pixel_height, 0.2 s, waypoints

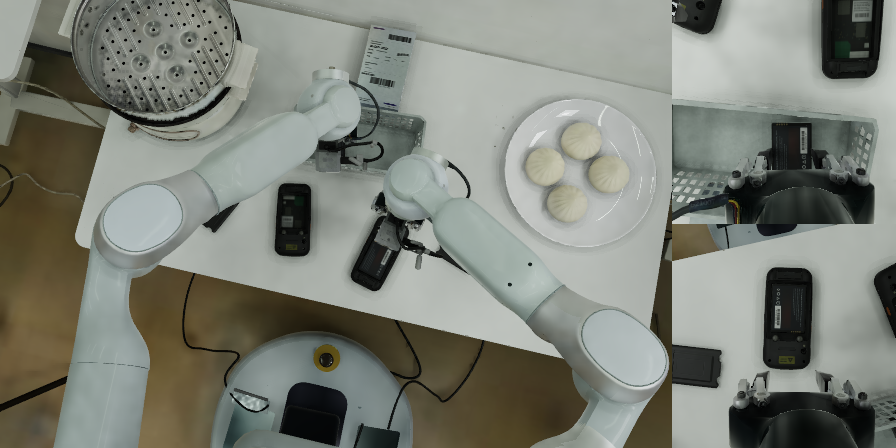R 110 1164 162, -1 100 -3, -89 0 45, 58. L -11 1187 327, 1 99 10, -100 0 5, 49. Camera 1233, -1 99 13, 100 1 0

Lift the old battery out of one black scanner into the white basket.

R395218069501499500499 L333143025500500500489
